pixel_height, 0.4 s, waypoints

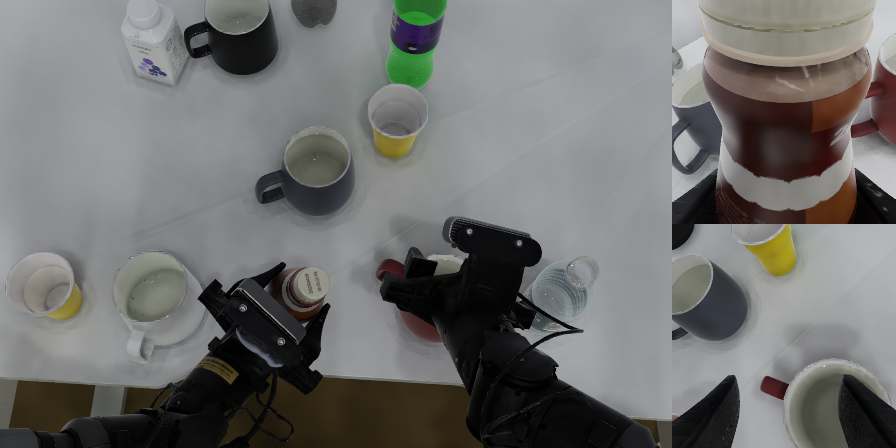R 104 734 236, -12 71 69, 95 28 -12, 51. L -41 783 220, 48 46 75, 74 26 -62, 57. Camera 891, 0 93 36, 100 0 0

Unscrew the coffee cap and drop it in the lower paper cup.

R376301205450546548499 L303323085514486506460
